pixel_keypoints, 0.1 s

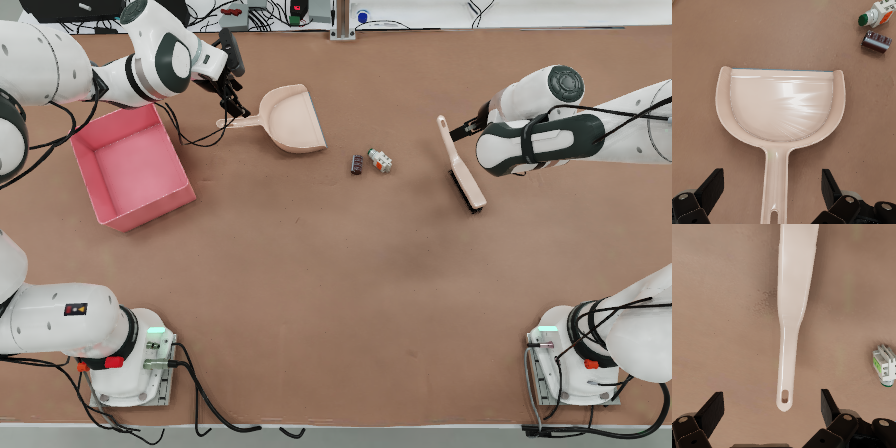R 338 -243 1034, -17 1 99, -89 43 -15, 89. L -245 -324 1071, 39 22 89, 31 88 -36, 89. Camera 1036, -1 -36 -93

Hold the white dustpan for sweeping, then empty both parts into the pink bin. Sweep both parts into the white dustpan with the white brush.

R651346504646351503608373505 L382282504417341504407293503
